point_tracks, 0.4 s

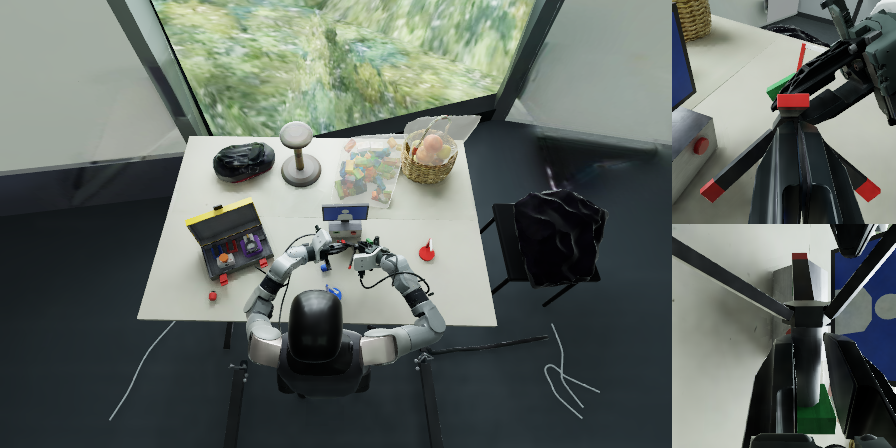R 78 74 1181, -58 -28 76, -4 -93 -37, 16. L 31 72 1144, 93 -17 33, 33 77 -55, 0. Camera 1193, 0 -47 -88
0: (384.5, 259.2, 1.089)
1: (359.7, 251.2, 1.187)
2: (359.5, 241.5, 1.174)
10: (310.2, 253.8, 1.105)
11: (346.8, 249.0, 1.138)
12: (344.7, 244.0, 1.149)

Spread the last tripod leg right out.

0: (384.7, 259.1, 1.090)
1: (359.7, 249.3, 1.185)
2: (359.6, 243.8, 1.178)
10: (310.9, 251.9, 1.103)
11: (347.6, 247.1, 1.136)
12: (345.4, 242.2, 1.147)
